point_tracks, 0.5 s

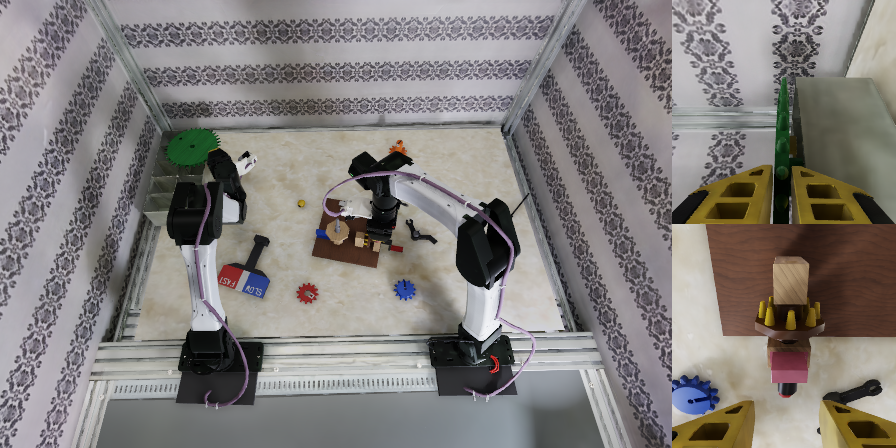R 116 14 962, 3 50 87, 20 -85 48, 31. L -364 -211 1118, -47 -74 49, 3 54 84, 7. Camera 957, -1 -50 -87
0: (384.6, 204.2, 0.858)
1: (379.1, 238.0, 0.950)
2: (382.0, 221.1, 0.975)
10: (228.2, 181.1, 1.060)
11: (216.6, 157.2, 1.130)
12: (213.8, 150.8, 1.107)

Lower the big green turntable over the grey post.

0: (384.6, 204.2, 0.858)
1: (379.2, 237.7, 0.950)
2: (382.0, 221.2, 0.974)
10: (227.2, 177.9, 1.050)
11: (214.8, 151.8, 1.113)
12: (212.6, 147.3, 1.096)
